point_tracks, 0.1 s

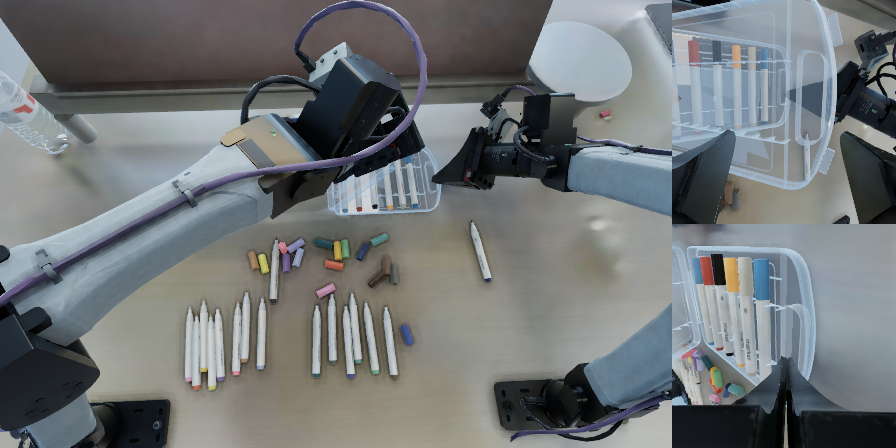R 200 -92 698, -68 -14 72, 69 20 69, 0. L 74 -116 544, 40 -41 82, 81 -26 -53, 87. Camera 646, 1 -35 -94
0: (502.9, 179.9, 0.611)
1: (437.3, 174.8, 0.691)
2: (442.5, 177.9, 0.705)
10: (357.1, 169.5, 0.446)
11: (418.7, 132.8, 0.516)
12: (355.6, 159.4, 0.572)

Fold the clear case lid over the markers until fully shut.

10: (389.6, 177.3, 0.473)
11: (445.7, 139.3, 0.539)
12: (384.4, 165.9, 0.599)
